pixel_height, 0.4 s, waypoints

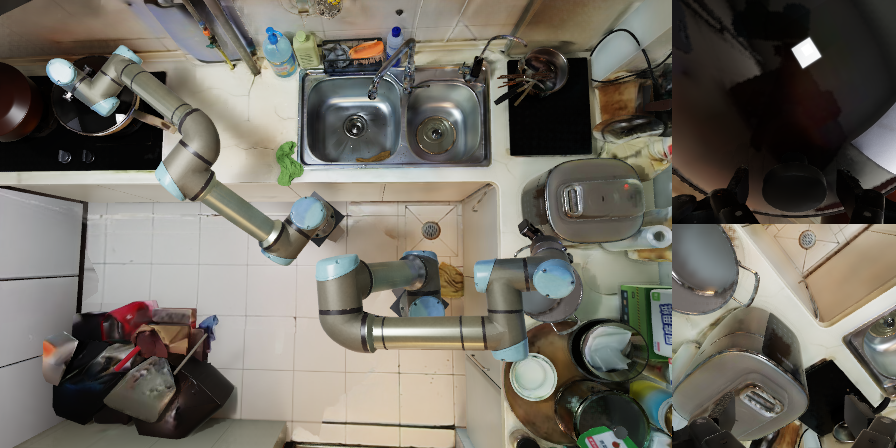R 471 1114 66, 32 88 36, -76 1 65, 88. L -1047 1302 630, -45 86 25, -54 -4 -84, 73. Camera 1530, -9 99 9, 100 9 0

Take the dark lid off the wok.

L084087228500499500456
